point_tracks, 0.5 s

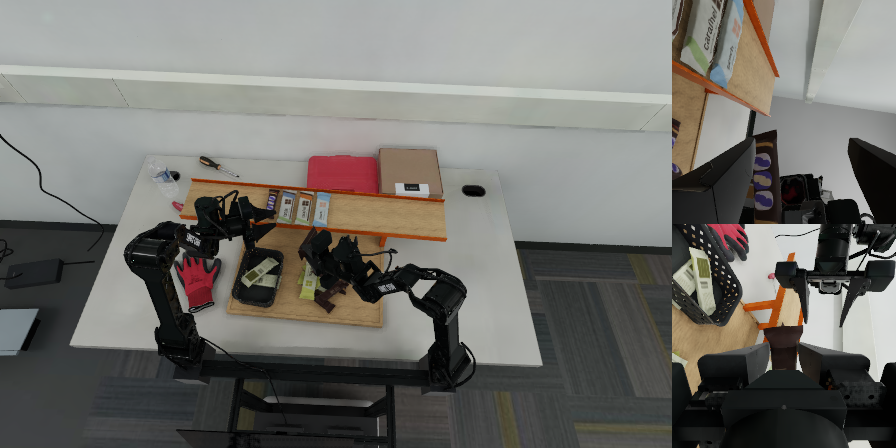R -88 80 1041, -78 -31 54, -13 -77 -62, 29. L -190 -13 1071, 92 -21 32, 12 -63 -77, 53. Camera 1213, 3 -50 -86
0: (338.3, 267.1, 0.976)
1: (307.3, 257.7, 1.057)
2: (304.2, 245.6, 1.026)
10: (231.3, 228.3, 1.033)
11: (272.1, 211.7, 1.043)
12: (272.4, 227.4, 1.099)

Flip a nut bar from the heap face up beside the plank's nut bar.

0: (334.6, 255.4, 0.996)
1: (299.2, 240.6, 1.046)
2: (299.4, 232.7, 1.023)
10: (244.3, 226.4, 1.052)
11: (284.4, 213.8, 1.039)
12: (286.6, 231.4, 1.091)
